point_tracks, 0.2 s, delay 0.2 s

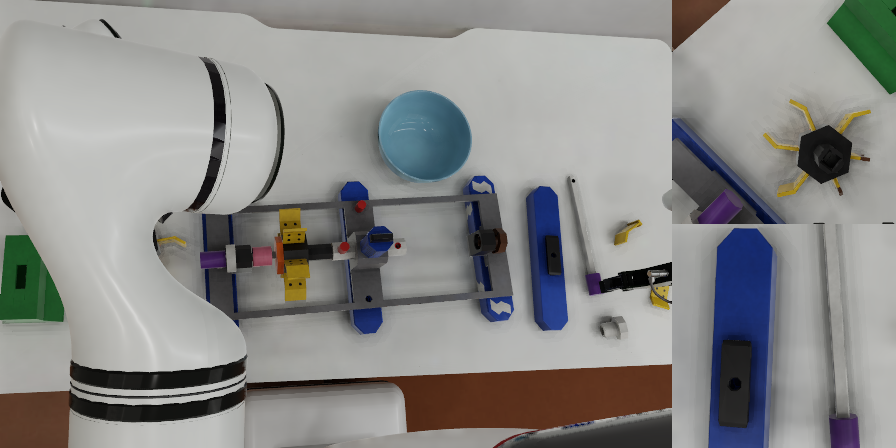R 442 95 919, -28 26 92, 95 -4 30, 35. L -238 -30 729, -17 23 96, -76 -64 2, 39. Camera 892, 17 -23 -96
0: (682.7, 270.7, 0.808)
1: (605.0, 286.2, 0.911)
2: (633.5, 283.8, 0.927)
10: (127.0, 168.6, 0.614)
11: (125.8, 184.4, 0.730)
12: (161.7, 214.9, 0.728)

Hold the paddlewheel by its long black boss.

0: (682.5, 270.9, 0.808)
1: (604.4, 286.3, 0.911)
2: (633.6, 283.9, 0.928)
10: (119.5, 188.2, 0.629)
11: (124.5, 196.4, 0.747)
12: (149.6, 234.5, 0.741)
